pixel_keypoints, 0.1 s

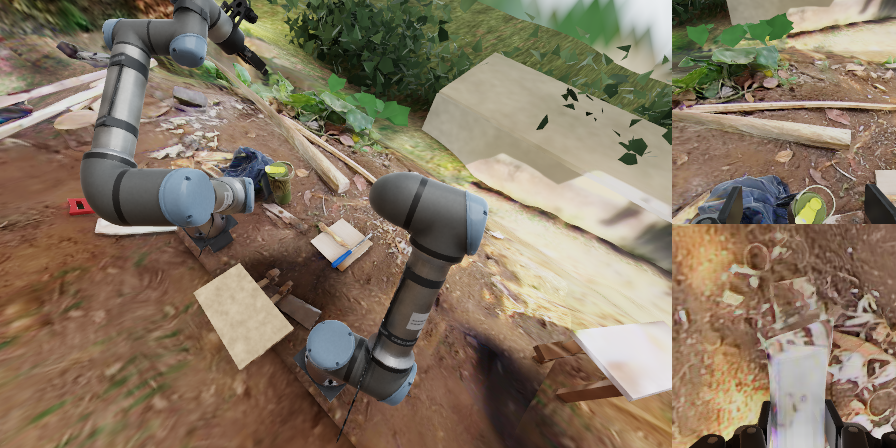R 330 85 1339, -8 57 82, -61 -68 42, 41. L -243 -484 1050, 35 17 92, 70 61 -38, 87. Camera 1264, 0 -51 -86

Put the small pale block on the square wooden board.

R592505498586534504582529492
